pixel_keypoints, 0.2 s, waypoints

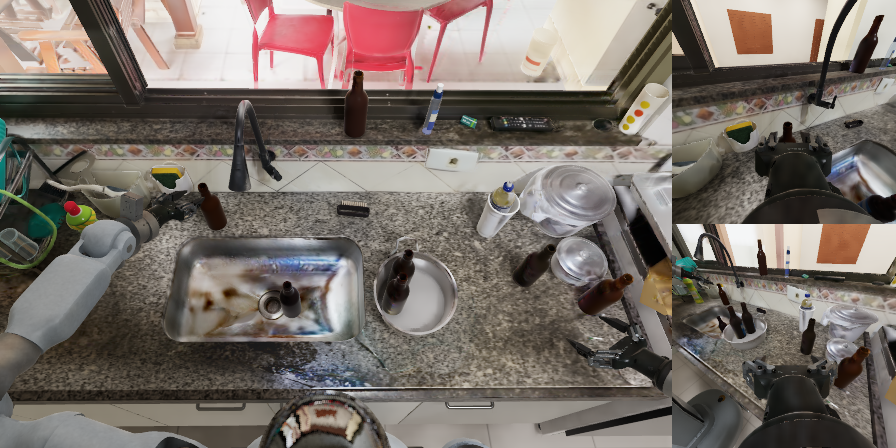R 562 235 966, -42 -30 85, 86 -42 28, 102. L -388 -78 1154, 33 -41 85, 92 33 -20, 55. Camera 1151, 1 -52 -85

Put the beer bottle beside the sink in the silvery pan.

L337478524375458522355447520
